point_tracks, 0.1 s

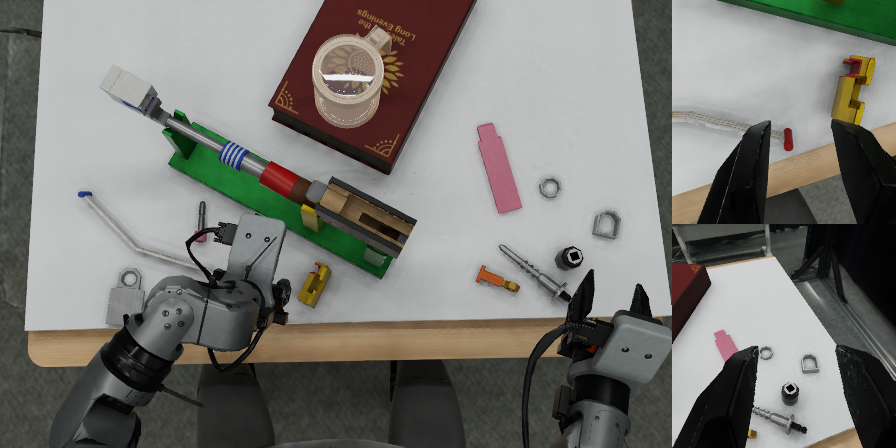R 271 62 741, 29 -82 49, 95 30 -6, 44. L -79 68 883, 17 -13 98, 96 24 -13, 34. Camera 952, 0 -18 -98
0: (599.3, 403.2, 0.682)
1: (582.0, 278.0, 0.743)
2: (645.7, 298.0, 0.739)
10: (237.2, 307.3, 0.766)
11: (290.0, 288.9, 0.880)
12: (245.6, 277.1, 0.887)

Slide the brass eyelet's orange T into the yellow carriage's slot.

0: (599.3, 403.1, 0.682)
1: (581.7, 277.8, 0.743)
2: (646.0, 298.0, 0.739)
10: (250.4, 314.3, 0.767)
11: (305.5, 301.4, 0.879)
12: (262.1, 286.6, 0.889)
